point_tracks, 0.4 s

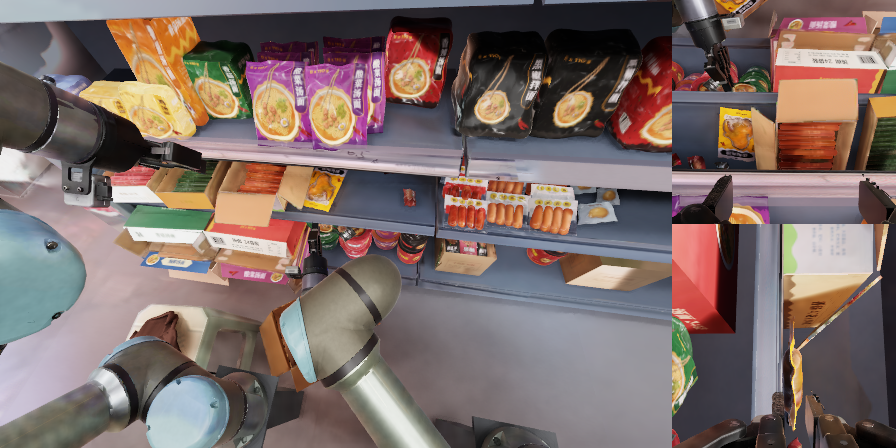R -66 14 888, -3 -84 54, -9 -53 -84, 18. L -277 -104 485, 16 3 99, -98 -10 16, 87. Camera 1308, -9 -53 -85
0: (315.5, 262.0, 0.823)
1: (316.7, 231.4, 0.904)
2: (314.9, 225.3, 0.872)
10: (117.3, 144.6, 0.367)
11: (155.1, 164.0, 0.494)
12: (208.3, 167.8, 0.477)

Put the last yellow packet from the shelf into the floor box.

0: (312.9, 247.3, 0.793)
1: (316.0, 226.0, 0.898)
2: (314.3, 217.0, 0.873)
